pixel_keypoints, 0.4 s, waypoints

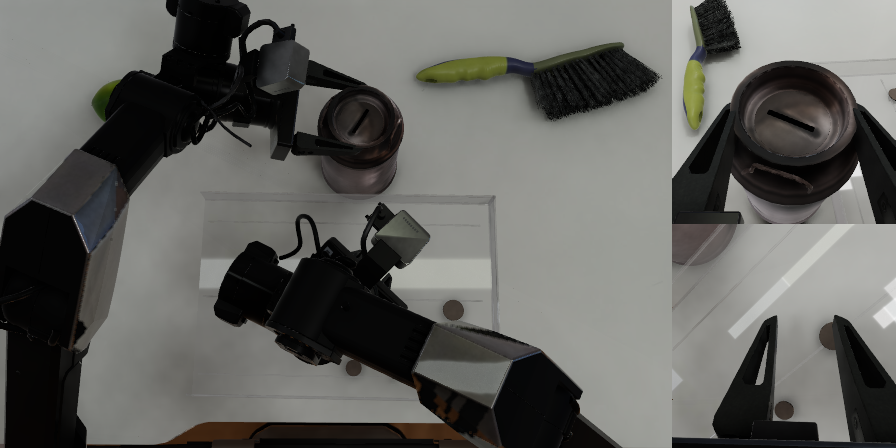R 40 50 814, 31 -23 92, 73 68 -7, 35. L 18 -113 777, 96 16 21, -10 96 -25, 67. Camera 876, -1 -25 -97

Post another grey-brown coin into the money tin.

R502699575517594555561632550 L406309500513394501521290499
